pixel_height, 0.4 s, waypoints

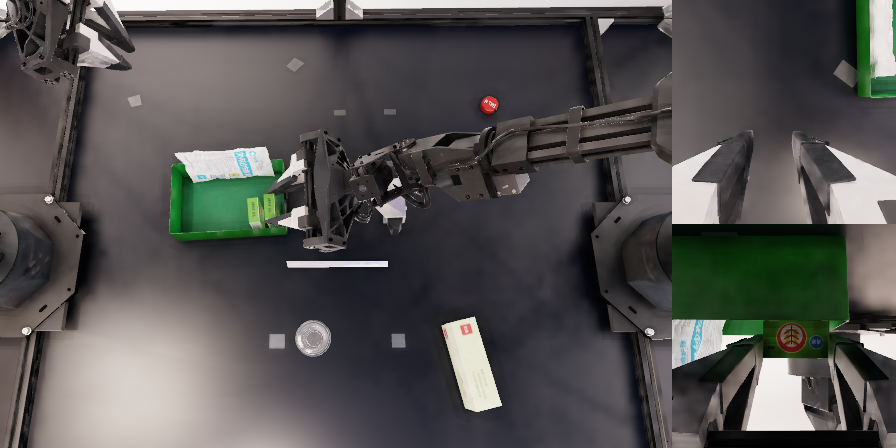R -88 633 204, -81 58 -3, 5 1 -100, 34. L -268 519 367, 43 90 0, 0 0 -100, 21. Camera 693, -1 96 27, 100 1 0

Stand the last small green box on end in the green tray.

R277209058499498499489 L124054174500500499501
